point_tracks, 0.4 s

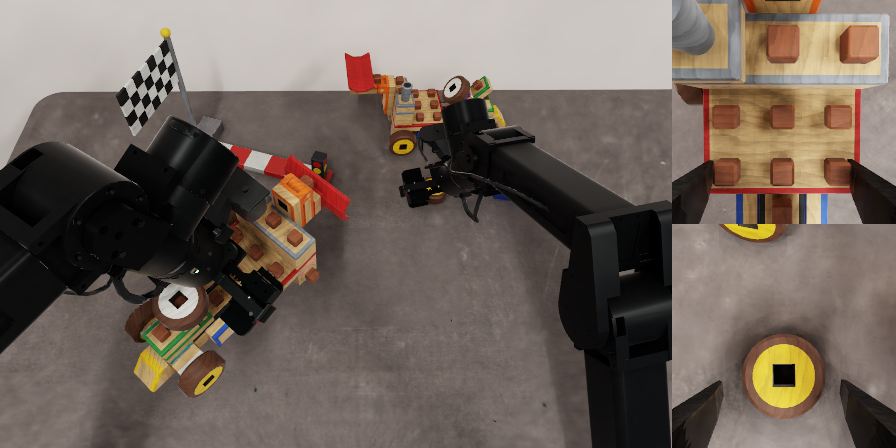R 174 -60 882, -12 11 99, 97 -20 14, 69. L -113 52 552, 19 24 95, 75 59 -30, 77. Camera 714, 0 -58 -81
0: (462.8, 174.9, 0.764)
1: (412.7, 194.0, 0.876)
2: (461.7, 184.2, 0.888)
10: (176.6, 251.4, 0.438)
11: (263.1, 300.8, 0.537)
12: (200.6, 244.7, 0.566)

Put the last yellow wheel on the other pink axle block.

0: (459.8, 175.2, 0.776)
1: (410.8, 193.6, 0.889)
2: (459.5, 184.1, 0.901)
10: (176.8, 251.2, 0.438)
11: (258.8, 296.8, 0.539)
12: (204.7, 248.3, 0.564)
